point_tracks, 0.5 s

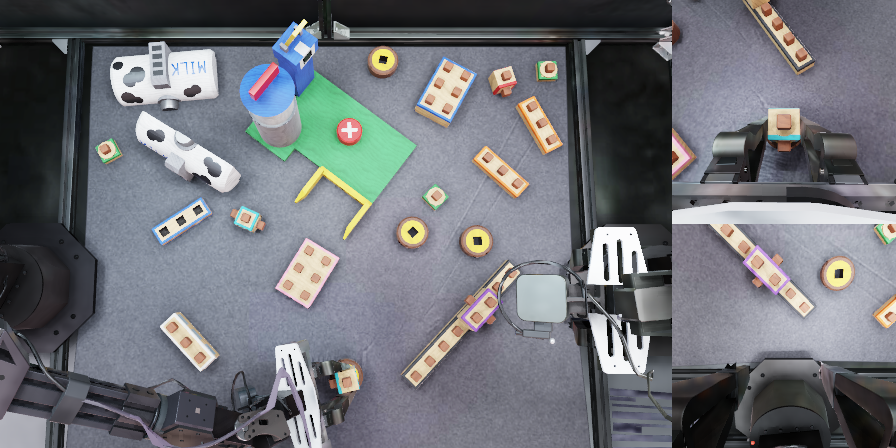R 298 91 638, -1 12 99, 0 -99 12, 53. L 17 235 773, 61 -5 79, 23 97 -11, 31. Camera 844, 0 -12 -99
0: (631.4, 299.4, 0.519)
1: (576.5, 326.2, 0.634)
2: (573.2, 267.4, 0.643)
10: (293.9, 406.1, 0.678)
11: (351.4, 396.5, 0.770)
12: (343.5, 362.8, 0.776)

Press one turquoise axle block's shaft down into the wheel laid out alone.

0: (627.3, 299.5, 0.522)
1: (574.5, 326.4, 0.636)
2: (571.6, 266.8, 0.645)
10: (291.1, 406.4, 0.684)
11: (347.0, 387.4, 0.777)
12: (344.1, 374.2, 0.779)
